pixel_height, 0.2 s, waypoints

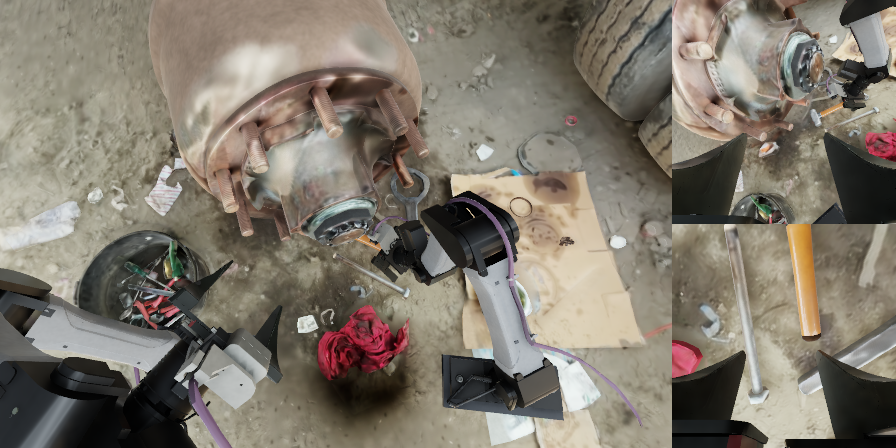R 121 944 226, -49 80 34, 58 0 81, 80. L -128 409 57, 55 25 79, 64 47 -60, 87. Camera 1042, -4 94 34, 100 4 0

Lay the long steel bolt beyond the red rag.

R391244139508506512507 L252291633500500500499
